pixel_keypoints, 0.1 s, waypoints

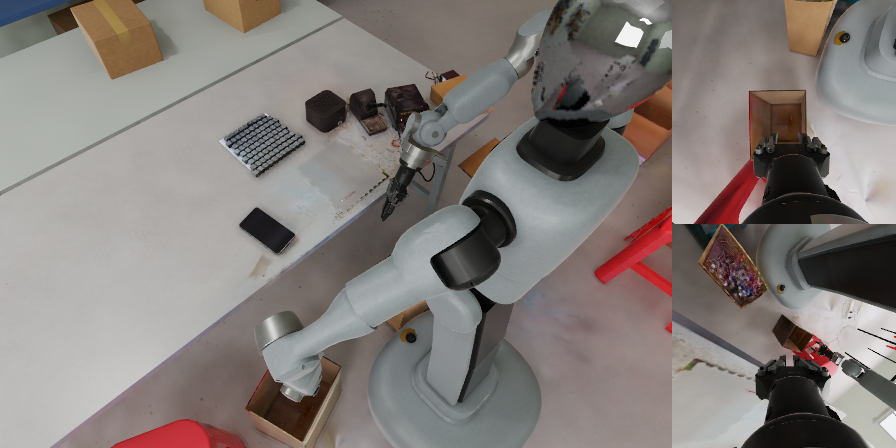R 144 -22 1356, -36 81 46, 10 52 -85, 16. L -98 501 1406, -3 40 92, 87 46 -17, 49. Camera 1105, 0 -57 -82

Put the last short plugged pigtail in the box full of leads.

R532414483518458495526472497 L467736500479749499458730501
